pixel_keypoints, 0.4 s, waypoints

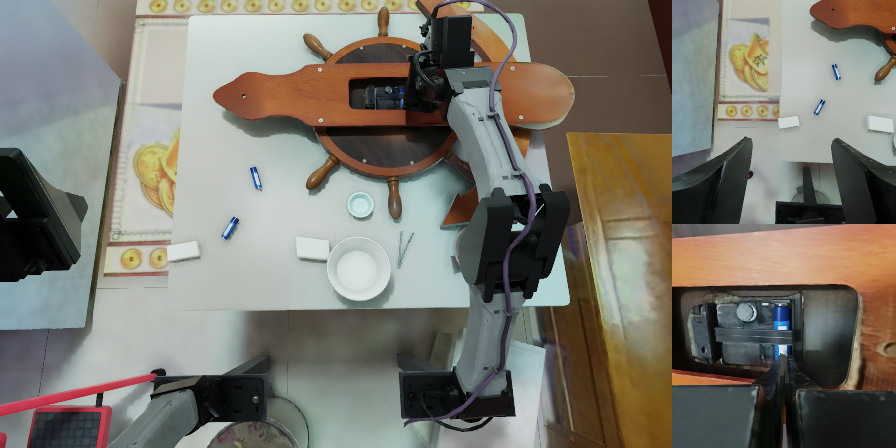R 149 -256 786, -17 -37 91, 98 5 20, 0. L -275 -19 346, -8 -63 78, 100 -1 9, 63. Camera 768, 1 -23 -97

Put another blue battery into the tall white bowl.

R600295436571286441579288441 L122625499252469500153469499
